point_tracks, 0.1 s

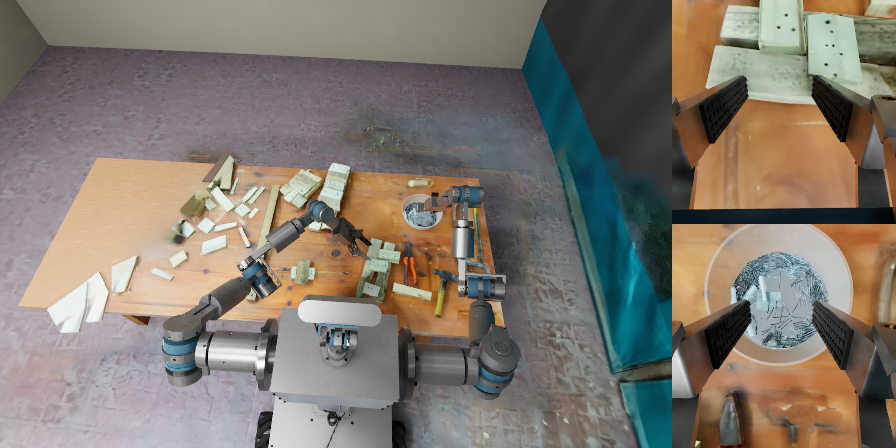R 392 -57 1531, 0 12 99, 100 2 -1, 56. L 134 115 1498, 60 49 63, -16 85 -51, 59. Camera 1385, 1 -51 -86
0: (434.2, 206.3, 1.412)
1: (417.9, 210.7, 1.531)
2: (435.4, 211.1, 1.531)
10: (351.6, 237.8, 1.423)
11: (366.7, 259.5, 1.478)
12: (368.8, 243.0, 1.518)

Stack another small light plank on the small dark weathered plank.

0: (434.2, 207.3, 1.415)
1: (417.6, 211.9, 1.534)
2: (435.5, 212.2, 1.534)
10: (353.9, 238.2, 1.421)
11: (369.0, 259.8, 1.477)
12: (371.1, 243.4, 1.517)
